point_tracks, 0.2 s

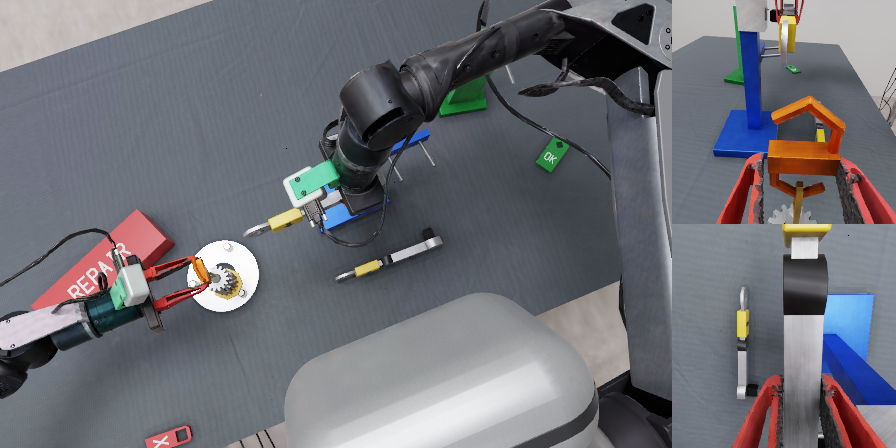R 11 -42 679, -16 29 94, -42 -89 21, 15. L -203 74 689, 89 -35 28, 42 88 -23, 36. Camera 919, 0 -22 -97
0: (361.1, 159.3, 0.566)
1: (349.1, 205.3, 0.676)
2: (338.8, 183.9, 0.683)
10: (112.7, 307.3, 0.656)
11: (203.7, 291.9, 0.683)
12: (190.4, 257.4, 0.696)

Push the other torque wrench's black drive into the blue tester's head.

0: (360.1, 157.0, 0.567)
1: (346.0, 198.6, 0.679)
2: (340.2, 186.5, 0.683)
10: (112.8, 307.2, 0.656)
11: (199.4, 280.7, 0.687)
12: (194.6, 268.3, 0.692)
